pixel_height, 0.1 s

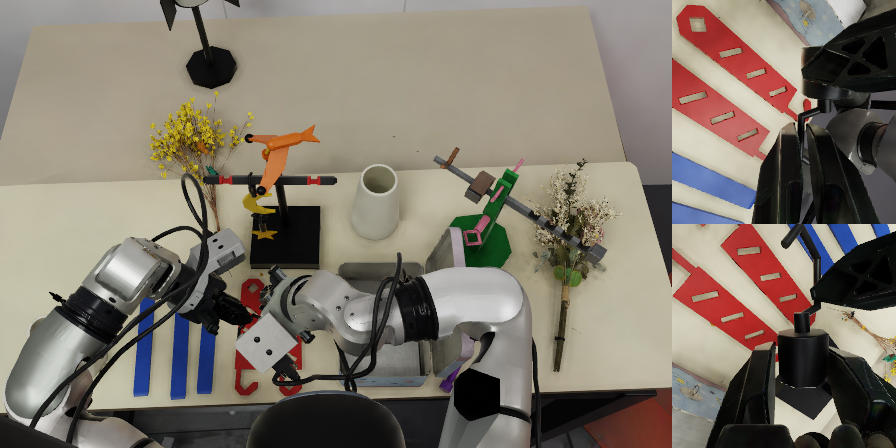R -88 737 256, -41 88 25, -66 -48 58, 26. L -125 743 247, 62 78 -11, 52 -51 -68, 4. Camera 864, 0 89 46, 100 1 0

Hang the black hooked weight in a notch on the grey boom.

R273308127500500500474 L245316122500501500513
